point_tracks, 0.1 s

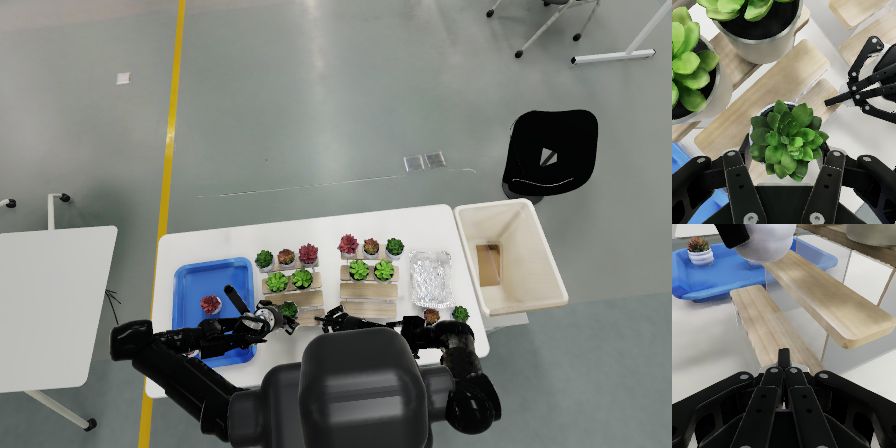R -60 326 1268, -86 -8 51, 32 -86 39, 0. L -156 290 1196, 28 11 95, 79 53 -30, 61. Camera 1356, -1 -41 -91
0: (349.0, 327.1, 1.206)
1: (317.4, 322.0, 1.264)
2: (319.4, 316.4, 1.271)
10: (271.0, 318.6, 1.081)
11: (297.1, 321.5, 1.184)
12: (278.1, 306.2, 1.208)

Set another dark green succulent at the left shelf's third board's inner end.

0: (349.0, 327.1, 1.206)
1: (317.4, 322.1, 1.264)
2: (319.4, 316.4, 1.271)
10: (285.9, 319.0, 1.082)
11: (308.6, 317.5, 1.190)
12: (291.1, 306.2, 1.206)
